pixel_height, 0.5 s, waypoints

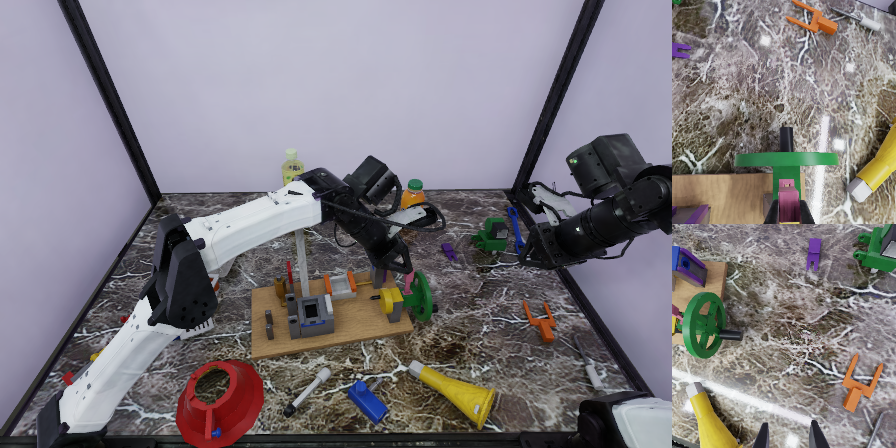R 325 431 408, -21 88 42, 96 10 28, 22. L 130 507 461, 67 74 -6, 19 -25 -95, 11. Camera 653, -1 65 76, 100 1 0

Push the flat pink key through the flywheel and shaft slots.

R531258221500500500501 L406268142501500499489
